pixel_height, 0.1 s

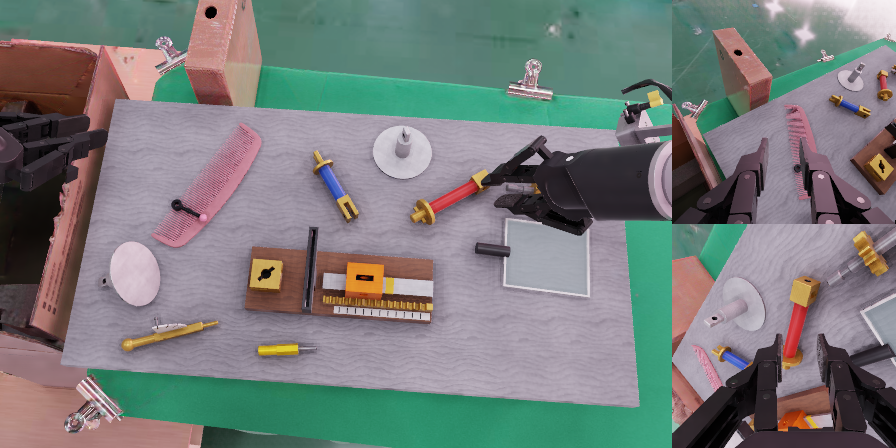R 195 745 311, -45 83 31, 55 54 -63, 28. L -268 643 337, 60 62 51, 74 -18 -64, 27. Camera 990, 0 94 34, 100 0 0

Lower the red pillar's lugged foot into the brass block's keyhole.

R493191238497505502499 L088132347500500500501
